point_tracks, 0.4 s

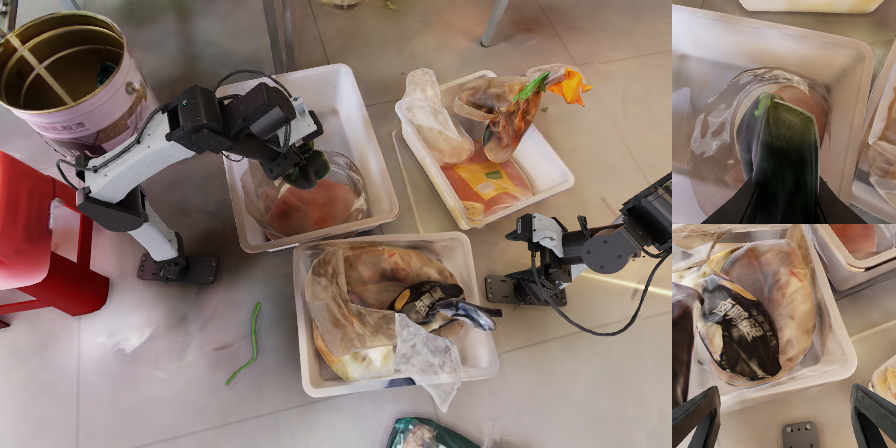R 334 61 757, -68 20 71, 17 -90 41, 78. L -78 -132 792, 47 4 88, 48 82 -30, 22. Camera 1020, 1 -40 -92
0: (584.1, 246.6, 0.672)
1: (513.4, 281.3, 0.737)
2: (512.9, 232.9, 0.777)
10: (257.4, 143.5, 0.687)
11: (301.4, 165.1, 0.786)
12: (291.8, 148.7, 0.799)

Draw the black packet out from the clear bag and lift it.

0: (587.8, 264.5, 0.652)
1: (513.9, 301.1, 0.702)
2: (513.1, 254.2, 0.757)
10: (257.4, 143.6, 0.687)
11: (299.0, 160.9, 0.789)
12: (294.4, 153.1, 0.795)
